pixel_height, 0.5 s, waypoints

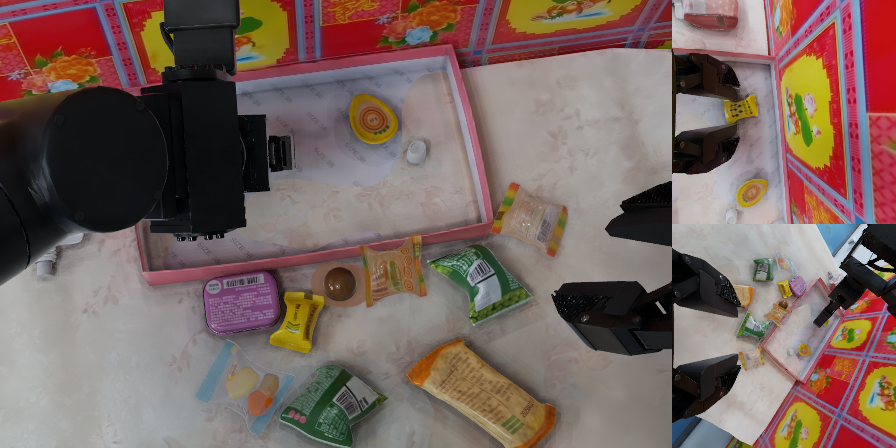R 177 662 271, -48 79 38, 62 0 78, 52. L -91 770 408, -3 88 46, 100 0 6, 35. Camera 790, 0 91 41, 100 0 0

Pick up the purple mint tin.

R592260128500500500501 L228160017500499500510
